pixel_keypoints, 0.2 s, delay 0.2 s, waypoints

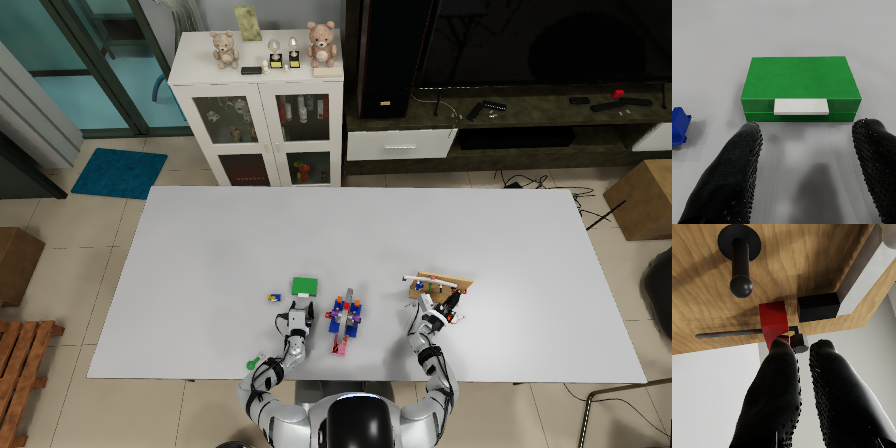R 388 231 1098, 67 -68 30, 6 -36 -93, 9. L -114 270 1150, 6 -71 70, 100 5 -3, 47. Camera 1169, 0 -49 -87

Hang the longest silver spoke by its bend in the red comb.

R598649503617607499620606508 L462668500477620500455618500
